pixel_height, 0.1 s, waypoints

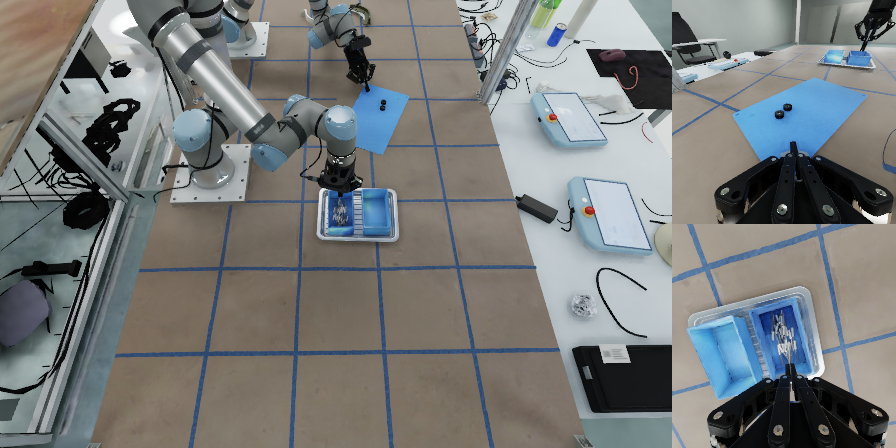R 15 913 610, 0 100 0, -97 0 26, 5. L 127 977 1155, 36 56 -75, -90 0 -43, 0. Camera 993, 0 88 48, 100 0 0

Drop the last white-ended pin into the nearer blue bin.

R340195071500499500496 L367089014500500501500
